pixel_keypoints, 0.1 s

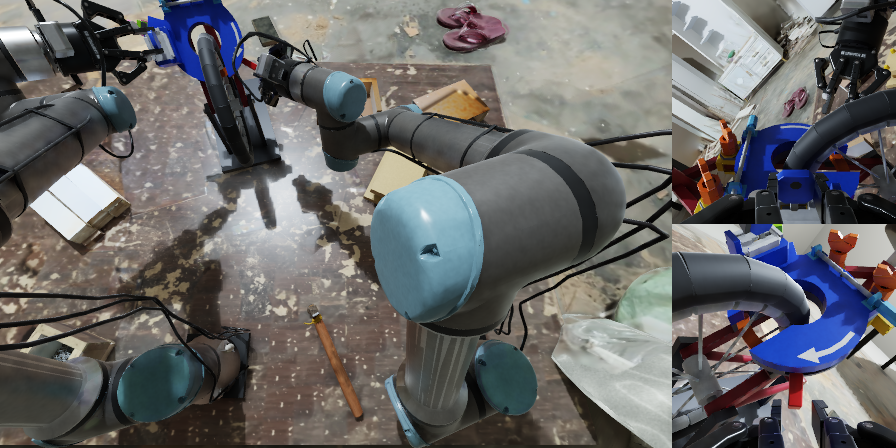R -179 -372 665, -65 -49 58, 38 -87 -32, 28. L -374 -372 562, 70 -46 54, 20 86 47, 32. Camera 780, 2 -36 -93

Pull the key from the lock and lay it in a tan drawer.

R455284489425285490431254490 L247238500320237487315220513
